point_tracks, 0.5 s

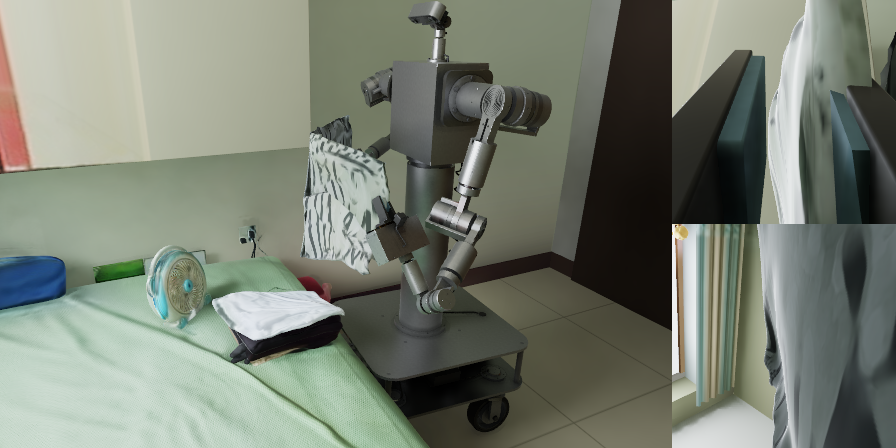R 9 -199 1762, -26 31 -91, 96 21 -20, 82. L 114 -58 1265, -40 -91 12, 77 -26 59, 11. Camera 923, 0 -94 -34
0: (346.8, 161.2, 1.871)
1: (325.0, 165.3, 1.772)
2: (352.4, 170.6, 1.752)
10: (400.2, 244.4, 1.251)
11: (385.1, 199.8, 1.274)
12: (376.3, 202.7, 1.256)

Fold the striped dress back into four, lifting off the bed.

0: (347.6, 163.5, 1.876)
1: (324.6, 168.2, 1.781)
2: (351.8, 173.5, 1.756)
10: (392.2, 240.1, 1.259)
11: (375.3, 196.8, 1.283)
12: (369.7, 198.5, 1.270)
